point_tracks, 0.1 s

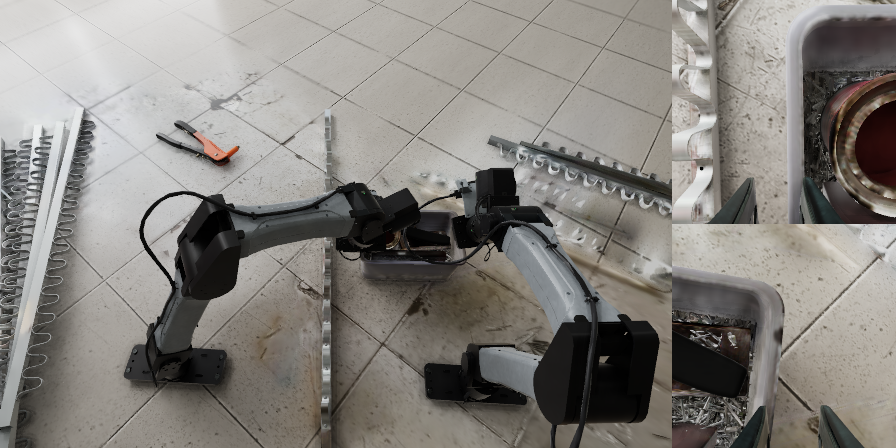R 297 14 828, 9 6 99, 98 -20 -8, 26. L 49 34 839, -2 13 99, 100 3 2, 24. Camera 828, 1 -56 -83
0: (485.8, 227.8, 0.709)
1: (458.9, 232.4, 0.830)
2: (479.7, 228.3, 0.826)
10: (362.8, 233.3, 0.720)
11: (367.6, 239.4, 0.840)
12: (348.3, 238.9, 0.839)

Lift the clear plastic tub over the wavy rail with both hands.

0: (494.8, 220.9, 0.672)
1: (462.0, 225.4, 0.793)
2: (484.1, 224.6, 0.791)
10: (365.9, 225.1, 0.662)
11: (374.1, 232.9, 0.780)
12: (353.7, 233.2, 0.782)
